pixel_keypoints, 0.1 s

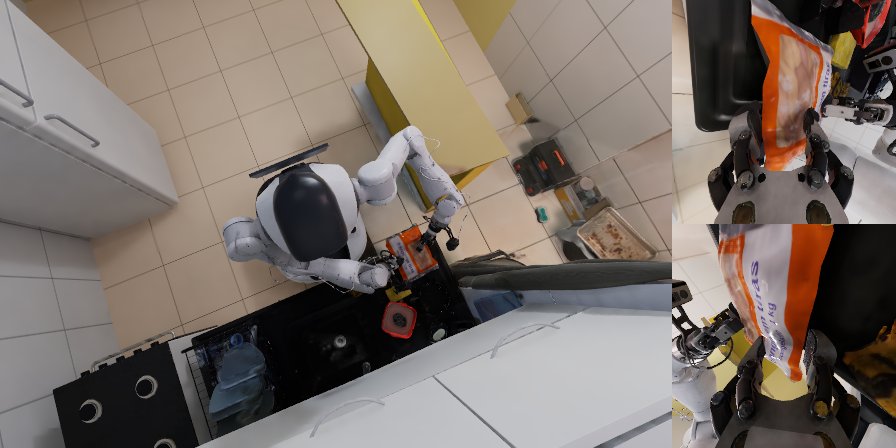R 288 157 1492, 61 -25 76, -67 36 65, 55. L 391 103 1497, -31 74 60, -58 35 -74, 55. Camera 1631, 0 -20 -98

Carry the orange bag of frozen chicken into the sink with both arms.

R550564498569548501559554495 L598505498582538501587530495
